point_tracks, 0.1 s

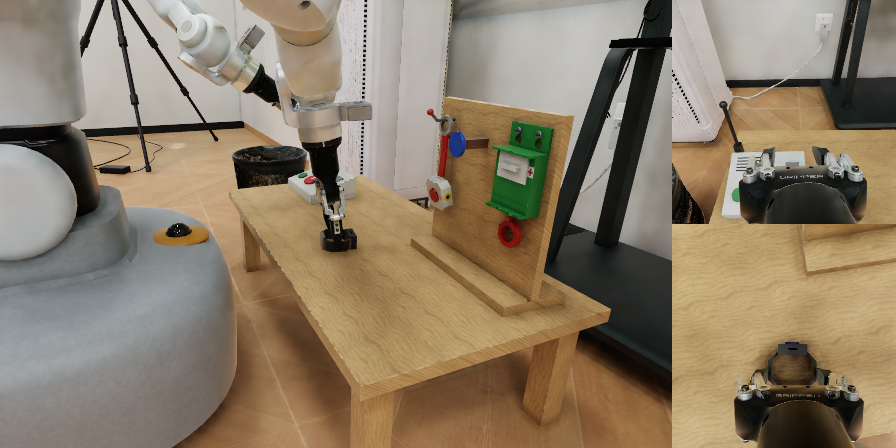R -1 25 819, 13 91 39, 19 36 -91, 66. L -43 -232 1022, 73 42 54, 42 34 -84, 54. Camera 559, 0 -93 -36
0: (326.6, 176.3, 0.772)
1: (331.2, 228.8, 0.858)
2: (340.0, 246.6, 0.780)
10: (276.4, 95.5, 0.958)
11: (323.9, 127.5, 0.991)
12: (311.7, 122.9, 1.053)

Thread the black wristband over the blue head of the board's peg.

0: (326.5, 176.3, 0.772)
1: (331.7, 229.9, 0.853)
2: (339.3, 245.4, 0.785)
10: (277.1, 93.8, 0.957)
11: (325.0, 125.4, 0.989)
12: (312.6, 121.0, 1.052)
